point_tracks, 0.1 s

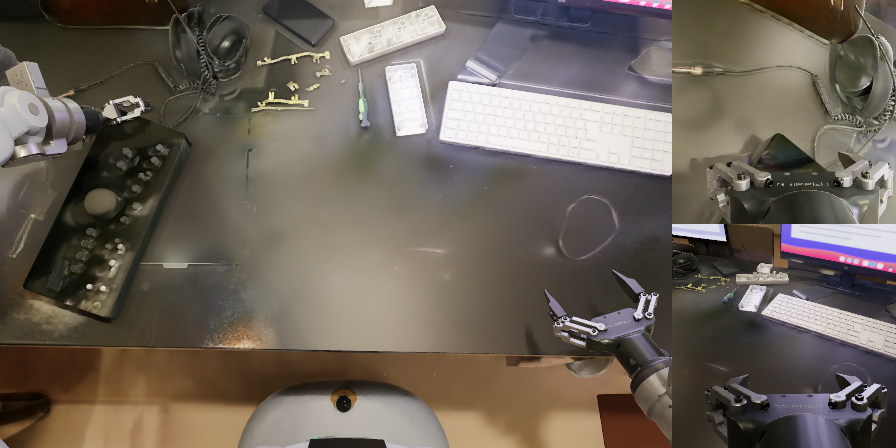R 357 83 809, -19 -58 79, 96 -28 3, 102. L -383 -200 1035, 24 -21 95, 90 -32 -30, 102. Camera 962, -1 -29 -96
0: (627.8, 341.6, 0.714)
1: (538.8, 292.1, 0.807)
2: (617.0, 268.8, 0.811)
10: (90.9, 120.4, 0.921)
11: (159.1, 106.0, 1.017)
12: (108.1, 130.2, 1.053)

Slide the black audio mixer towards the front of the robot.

10: (96.4, 122.5, 0.916)
11: (165.4, 109.1, 1.011)
12: (114.0, 132.3, 1.049)
